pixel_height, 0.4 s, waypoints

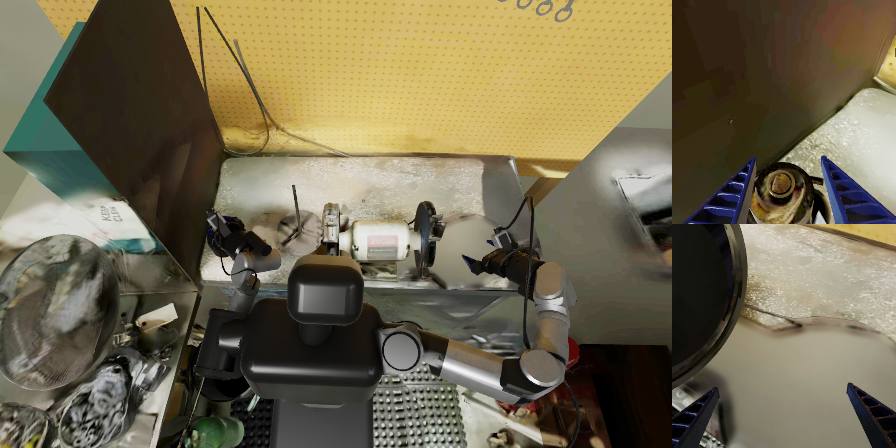R 477 1081 477, -40 62 68, 86 1 50, 103. L -389 1099 575, -65 34 67, 71 -4 71, 53. Camera 1256, 2 89 46, 100 -2 0

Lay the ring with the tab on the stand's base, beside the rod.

L215223156500500500498
